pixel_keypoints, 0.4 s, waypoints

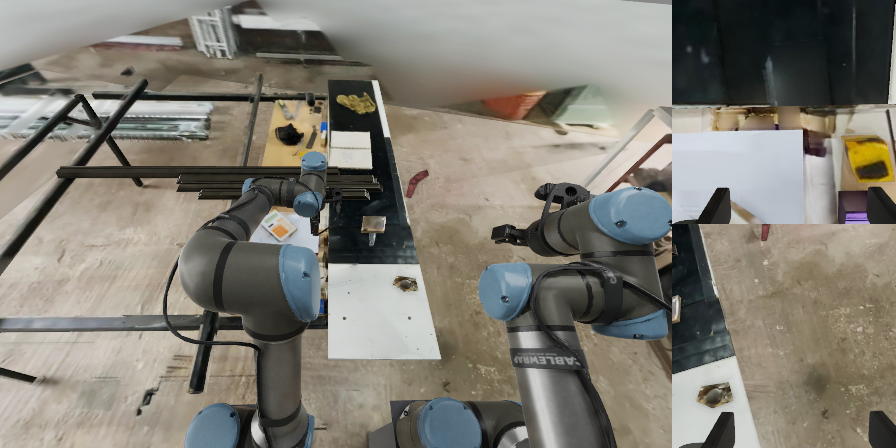R 421 48 676, 13 18 97, 95 24 -18, 88. L -75 7 1097, -2 62 78, 1 78 -62, 88. Camera 1027, 2 -62 -78

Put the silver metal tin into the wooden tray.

R710520500656522500705540500 L523455537521504534520472533
